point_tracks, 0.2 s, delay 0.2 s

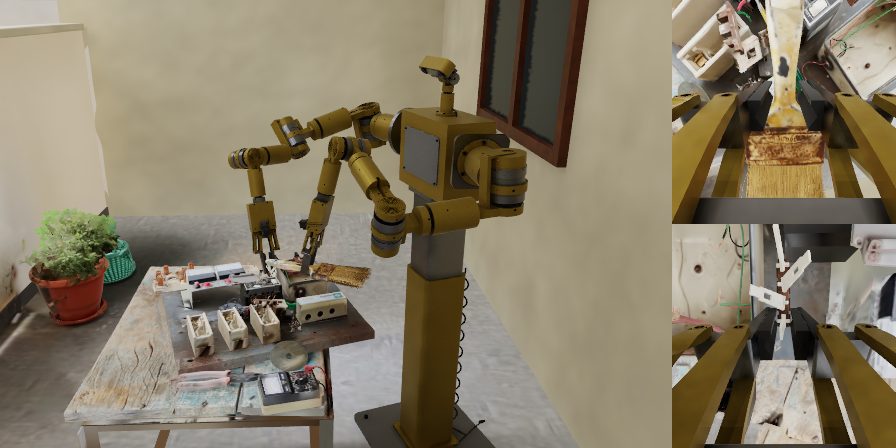R -224 149 1984, 13 99 11, -93 16 -32, 14. L -85 126 1745, -23 89 40, 30 -33 89, 28. Camera 876, 0 -94 -34
0: (263.9, 233.3, 1.971)
1: (274.1, 267.5, 1.989)
2: (264.2, 269.4, 1.978)
10: (315.9, 230.8, 1.697)
11: (309.9, 263.4, 1.766)
12: (304.4, 269.8, 1.724)

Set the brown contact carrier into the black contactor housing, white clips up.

0: (260.6, 216.7, 1.963)
1: (268.3, 251.7, 1.979)
2: (262.5, 252.6, 1.973)
10: (315.9, 230.8, 1.697)
11: (308.3, 265.3, 1.754)
12: (306.0, 268.0, 1.736)
